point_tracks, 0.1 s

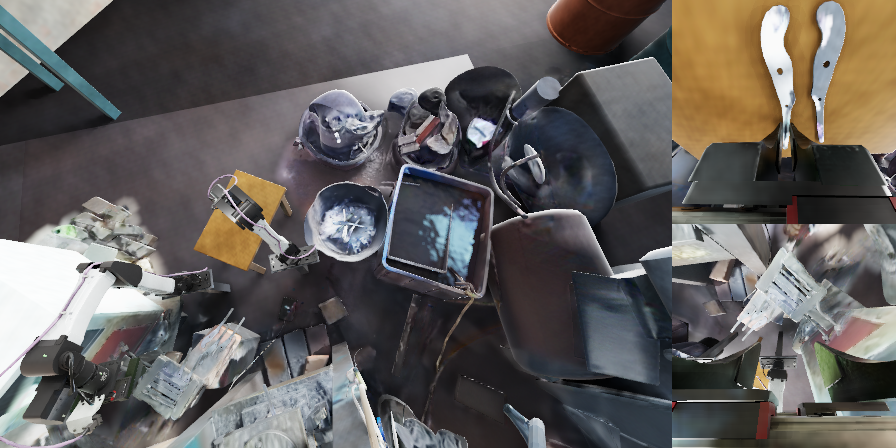R -604 439 796, 10 69 72, -97 22 -7, 87. L -441 -35 1333, -22 17 96, 46 -85 26, 11. Camera 1477, 1 -27 -96
0: (96.0, 362.7, 0.709)
1: (145.3, 371.5, 0.799)
2: (107.2, 381.1, 0.792)
10: (242.1, 211.5, 1.218)
11: (246.5, 214.1, 1.337)
12: (243.0, 219.5, 1.329)

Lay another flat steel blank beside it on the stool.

0: (96.0, 362.7, 0.709)
1: (145.3, 371.5, 0.799)
2: (107.2, 381.0, 0.792)
10: (242.4, 211.8, 1.220)
11: (246.2, 215.4, 1.338)
12: (243.9, 218.9, 1.333)
